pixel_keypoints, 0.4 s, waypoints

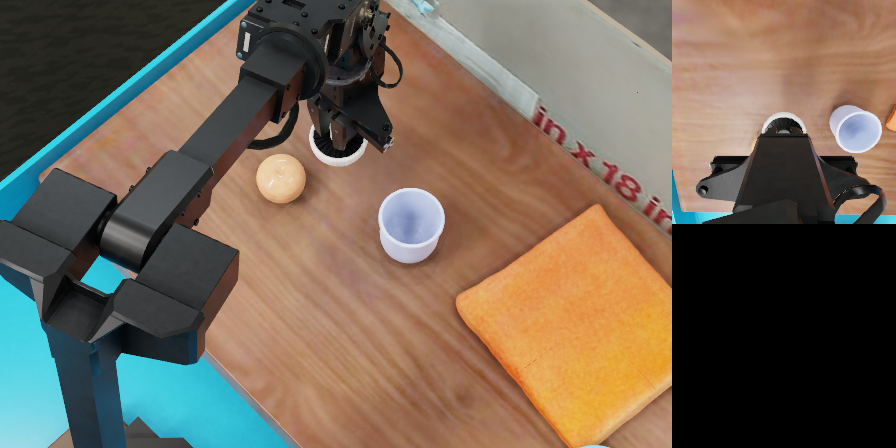R 2 -76 862, 1 40 92, 71 64 -28, 13. Camera 840, 0 -41 -91

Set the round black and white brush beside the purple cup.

R509223541498340532516363537
